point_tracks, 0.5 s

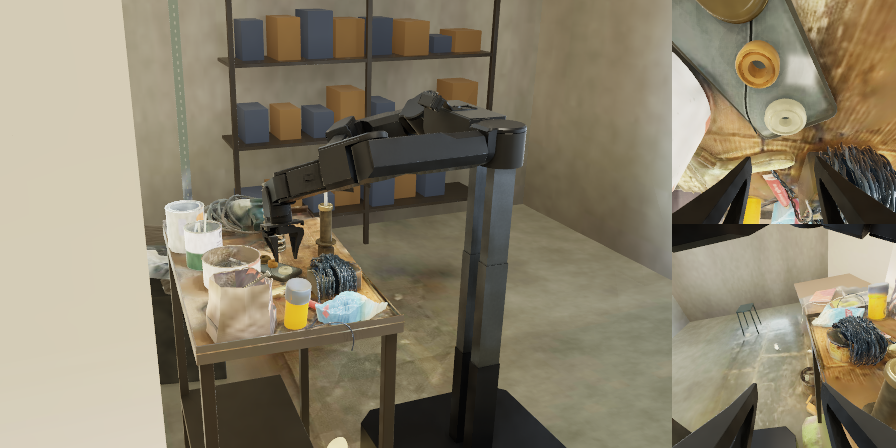R 69 -108 1977, 34 50 -80, -94 26 -23, 49. L -132 84 1819, 11 99 12, 90 -15 40, 48. Camera 767, 0 -94 -34
0: (345.5, 167.8, 2.073)
1: (371.3, 183.3, 1.985)
2: (348.9, 189.2, 1.969)
10: (280.4, 210.8, 1.805)
11: (297.8, 254.0, 1.833)
12: (273.7, 258.3, 1.806)

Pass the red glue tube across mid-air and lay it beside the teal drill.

0: (345.4, 167.8, 2.073)
1: (371.4, 183.2, 1.985)
2: (348.7, 189.2, 1.969)
10: (288.3, 221.1, 1.682)
11: (305.5, 265.7, 1.720)
12: (285.0, 271.4, 1.693)
